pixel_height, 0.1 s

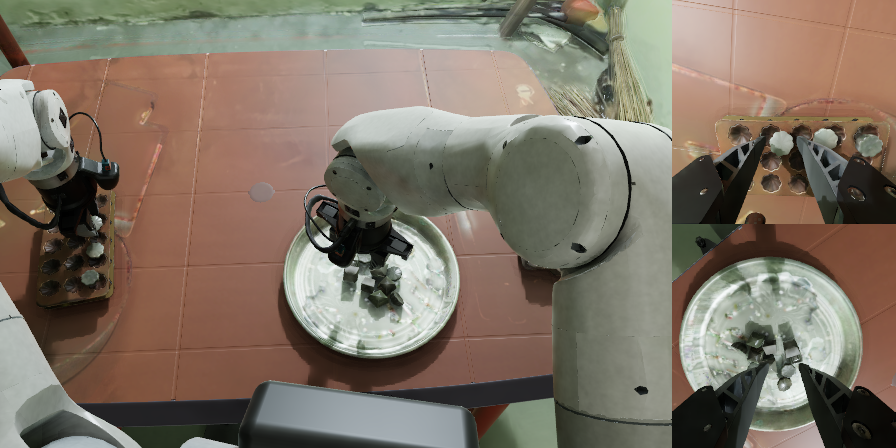R 43 781 415, 0 100 0, -86 0 51, 39. L -408 802 492, 0 100 0, 19 1 -98, 39. Camera 856, 0 85 52, 100 0 0

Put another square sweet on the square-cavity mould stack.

R358255074500470499501 L092222054500500500501
